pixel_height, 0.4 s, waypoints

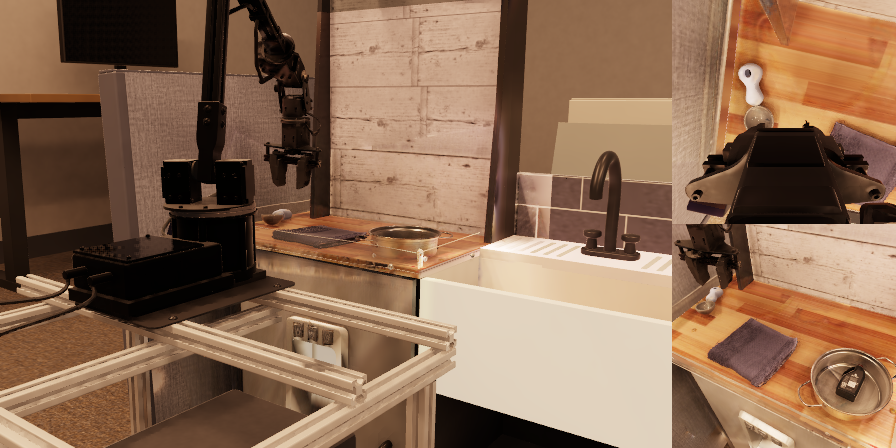R -70 128 1087, -2 99 11, 90 7 -43, 31. Camera 203, 0 18 98, 100 0 0

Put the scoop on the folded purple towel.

R281178075500486498501
